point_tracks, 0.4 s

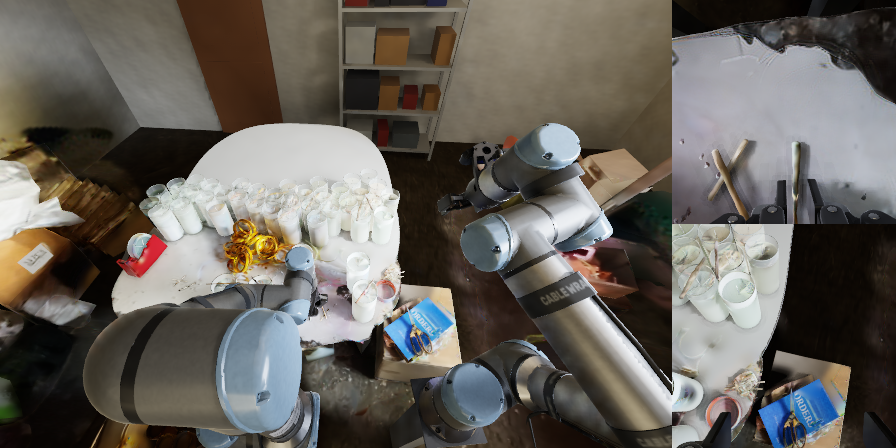R 325 -36 712, -2 28 96, 100 -9 4, 88. L -91 302 953, 3 67 74, -100 2 2, 17. Camera 925, -2 -68 -73
0: (483.4, 193.0, 0.596)
1: (438.9, 212.2, 0.709)
2: (478.5, 208.7, 0.714)
10: (306.7, 292.6, 0.864)
11: (305.1, 309.1, 0.953)
12: (315.6, 309.0, 0.953)

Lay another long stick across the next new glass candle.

10: (306.8, 294.4, 0.867)
11: (305.2, 310.7, 0.956)
12: (315.7, 310.5, 0.955)
